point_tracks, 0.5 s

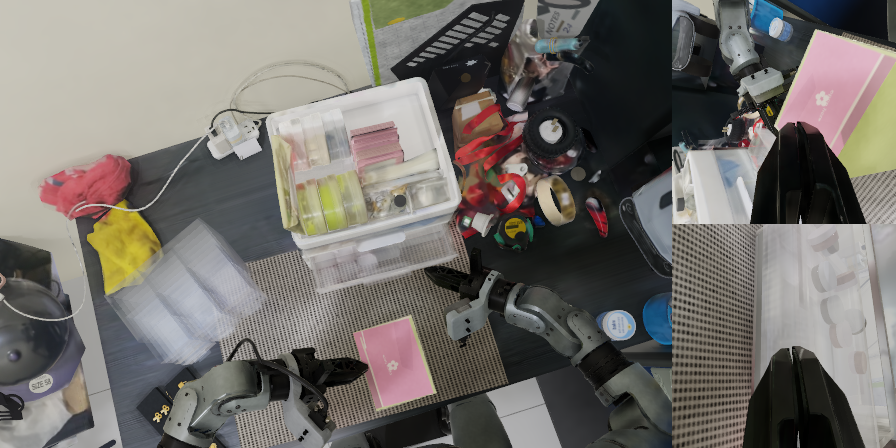R 150 75 899, -79 -26 56, -18 -78 -60, 0. L 31 190 749, 90 -1 44, -33 64 69, 0. Camera 1006, -5 -22 -97
0: (504.5, 296.9, 0.832)
1: (432.2, 276.6, 0.905)
2: (431.2, 267.3, 0.893)
10: (272.9, 380.7, 0.697)
11: (357.0, 372.6, 0.756)
12: (362.5, 365.5, 0.742)

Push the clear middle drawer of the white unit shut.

0: (504.8, 295.1, 0.831)
1: (432.7, 273.6, 0.904)
2: (431.8, 264.4, 0.892)
10: (272.9, 380.6, 0.697)
11: (357.0, 372.4, 0.756)
12: (362.5, 365.3, 0.743)
